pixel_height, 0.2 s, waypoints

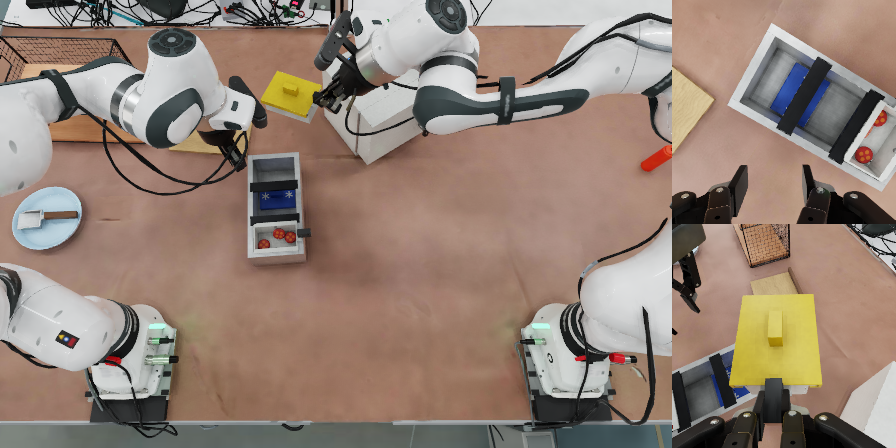R -30 730 559, -56 81 19, 36 2 93, 17. L -239 821 460, 3 100 -1, 57 -2 -82, 50. Camera 1044, 0 94 34, 100 0 0

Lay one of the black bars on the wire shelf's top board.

R343087319501524500483 L244161212502530502498
